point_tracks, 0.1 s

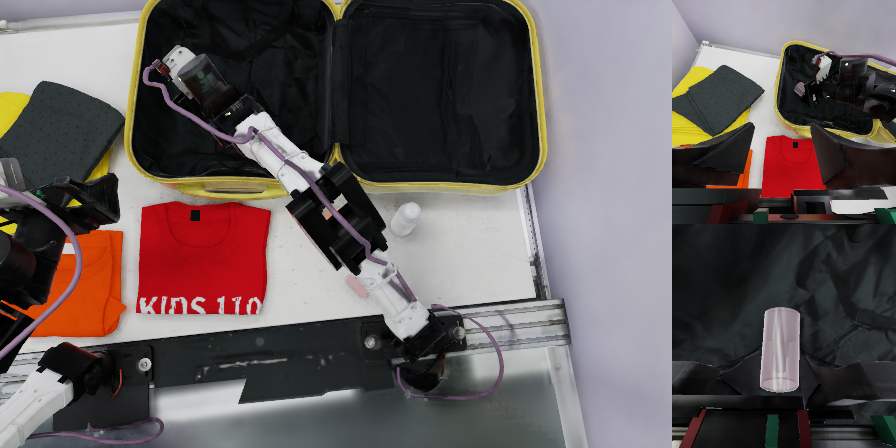R -251 -234 895, -50 -38 78, 68 -73 8, 48. L -385 -64 657, -2 -89 46, 97 -13 -21, 91. Camera 885, 0 -20 -98
0: (232.6, 122.0, 0.802)
1: (202.4, 122.3, 0.892)
2: (225.8, 98.8, 0.898)
10: (59.8, 254.9, 0.601)
11: (113.3, 176.5, 0.646)
12: (51.2, 187.4, 0.668)

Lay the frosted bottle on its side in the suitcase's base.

0: (226.7, 104.8, 0.810)
1: (189.7, 94.1, 0.880)
2: (210.1, 76.3, 0.887)
10: (59.8, 254.8, 0.601)
11: (113.2, 176.4, 0.646)
12: (51.1, 187.3, 0.668)
